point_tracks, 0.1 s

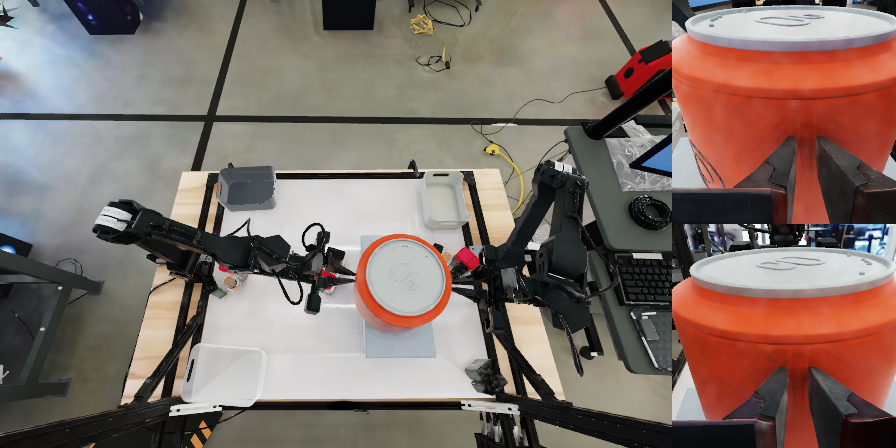R 259 136 640, -97 -1 23, 12 -90 43, 9. L 31 120 658, 97 19 14, -12 90 -42, 9. Camera 925, -1 -42 -91
0: (515.2, 289.6, 0.612)
1: (454.5, 292.5, 0.633)
2: (453.8, 279.6, 0.646)
10: (297.3, 268.3, 0.640)
11: (349.3, 283.7, 0.652)
12: (350.6, 271.0, 0.664)

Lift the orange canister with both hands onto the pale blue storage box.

0: (520.0, 290.3, 0.610)
1: (459.6, 303.2, 0.624)
2: (457.5, 271.1, 0.654)
10: (292.9, 268.0, 0.641)
11: (344.0, 292.7, 0.645)
12: (347.0, 261.9, 0.674)
